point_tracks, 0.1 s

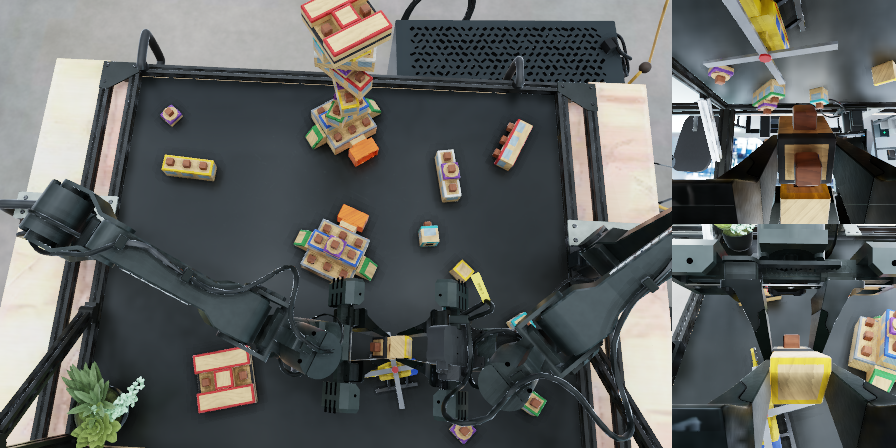R 101 181 767, -82 10 57, 7 -96 28, 31. L 71 189 797, 82 21 53, 6 -96 28, 31. Camera 959, 0 -28 -96
0: (485.1, 350.3, 0.699)
1: (404.3, 365.7, 0.760)
2: (405.5, 330.0, 0.774)
10: (316.3, 340.6, 0.733)
11: (383.1, 330.8, 0.804)
12: (381.9, 365.2, 0.790)

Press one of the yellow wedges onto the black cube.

0: (483.9, 351.1, 0.700)
1: (403.8, 355.4, 0.765)
2: (404.2, 341.4, 0.771)
10: (316.2, 340.6, 0.734)
11: (382.7, 341.2, 0.800)
12: (382.2, 354.6, 0.795)
